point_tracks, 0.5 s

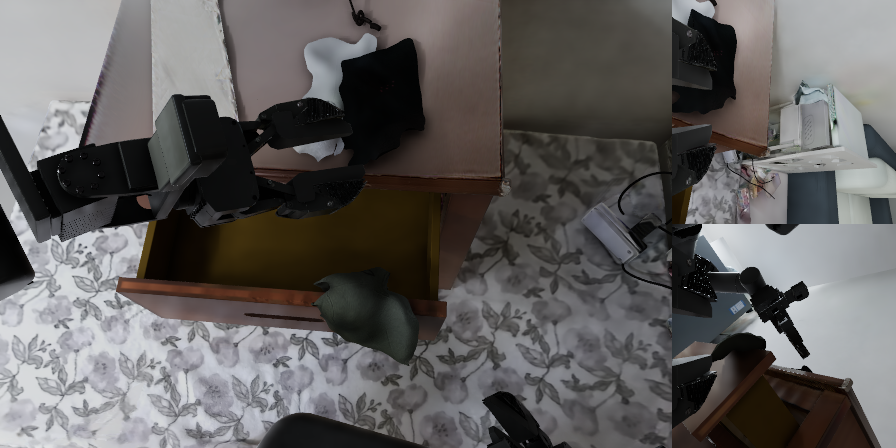R 186 229 657, -68 -68 -28, 13 -49 86, 35. L 11 -71 552, 85 -20 49, 30 95 -12, 33. Camera 1051, -7 -35 -93
0: (553.3, 476.2, 0.691)
1: (497.6, 439.3, 0.633)
2: (492.3, 401.9, 0.680)
10: (232.2, 170.7, 0.494)
11: (354.8, 176.7, 0.549)
12: (338.7, 126.4, 0.555)

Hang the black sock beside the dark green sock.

0: (553.4, 476.6, 0.691)
1: (497.5, 439.9, 0.633)
2: (492.3, 402.1, 0.681)
10: (246.1, 162.1, 0.499)
11: (366.2, 174.6, 0.555)
12: (348.9, 120.5, 0.564)
